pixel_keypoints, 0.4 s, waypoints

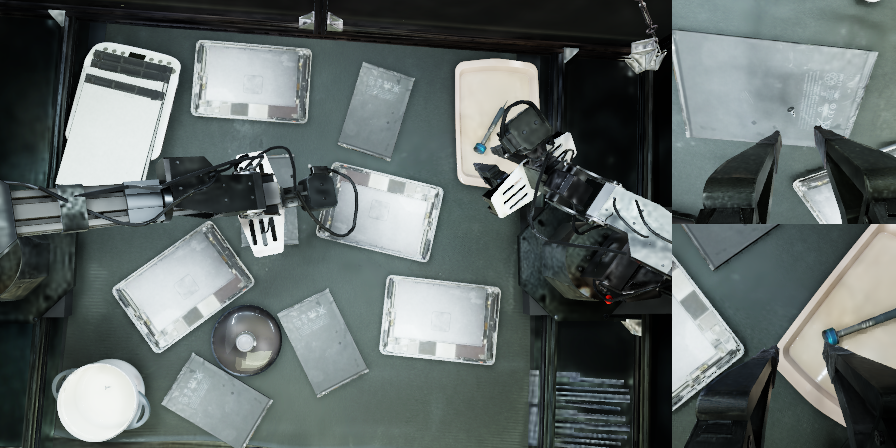R 244 -104 771, -41 -38 83, 77 -63 9, 31. L -126 -21 793, -6 7 100, 20 98 -6, 24. Camera 840, 6 -7 -100

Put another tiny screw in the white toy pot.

R707438500640417500661391500 L420466529430499525425458525
